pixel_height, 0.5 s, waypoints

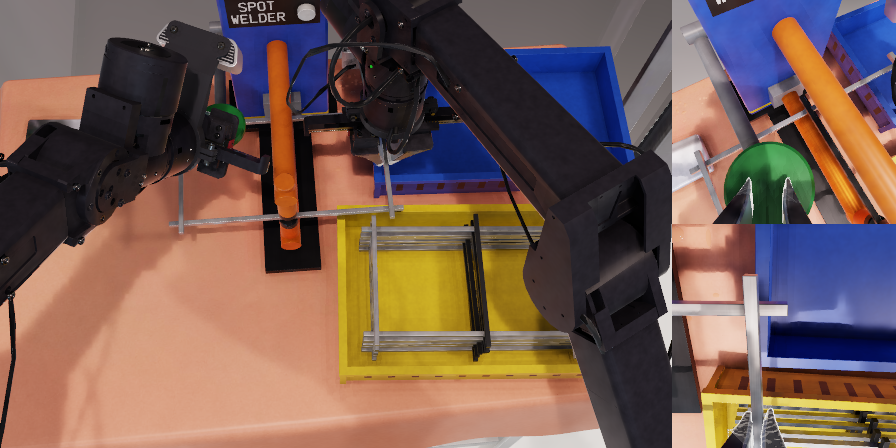R 57 759 423, 0 100 -1, 100 0 8, 5. L -118 690 420, 27 74 62, 92 -1 -38, 16. Camera 868, 0 91 41, 100 -1 0

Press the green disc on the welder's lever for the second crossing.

R394218115500500500495 L166140215505494498516
